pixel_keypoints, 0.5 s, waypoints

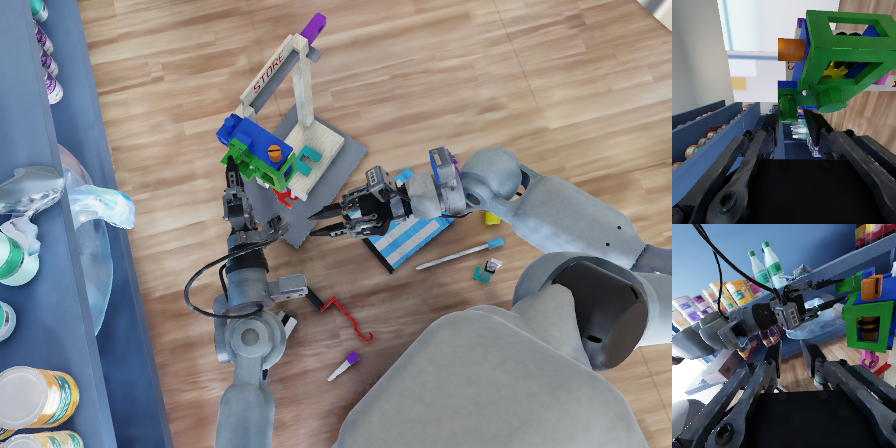R -34 3 1075, -96 26 10, -16 -80 57, 28. L -172 -97 1091, -17 -93 32, 5 32 95, 34. Camera 1433, 0 -27 -96

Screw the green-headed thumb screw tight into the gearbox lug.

R549474500481522499477483501 L399500466405424490389395493
